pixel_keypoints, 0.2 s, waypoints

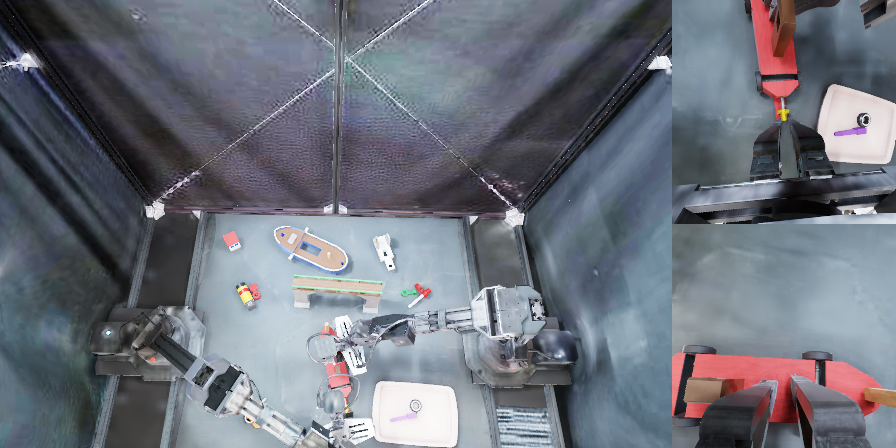R -8 360 1169, -51 51 69, -30 -86 41, 9. L 29 501 1120, 11 -8 99, 96 -26 -13, 9. Camera 1251, 1 -44 -90

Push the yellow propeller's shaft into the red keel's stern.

R522675501500701504497689501 L507819500514779501507781499
